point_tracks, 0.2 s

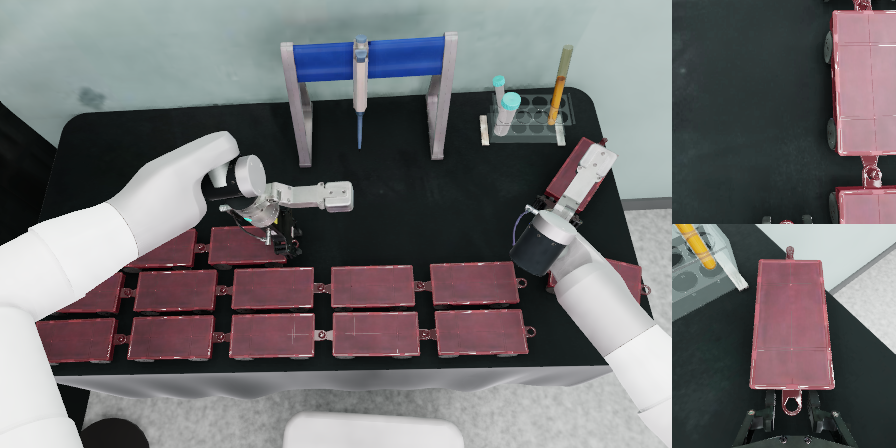R 423 -30 906, 49 -24 84, 78 55 -30, 31. L -78 32 903, 30 38 88, 1 92 -40, 30. Camera 886, -7 -40 -92
0: (551.3, 223.0, 0.806)
1: (546.3, 200.9, 0.914)
2: (570.8, 215.4, 0.899)
10: (267.6, 216.1, 0.798)
11: (294.5, 253.3, 0.893)
12: (295.0, 228.5, 0.913)

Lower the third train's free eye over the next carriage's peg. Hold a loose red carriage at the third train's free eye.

0: (551.0, 224.1, 0.807)
1: (545.8, 201.8, 0.915)
2: (570.7, 216.4, 0.900)
10: (267.9, 217.6, 0.805)
11: (294.1, 254.5, 0.900)
12: (294.7, 229.8, 0.920)
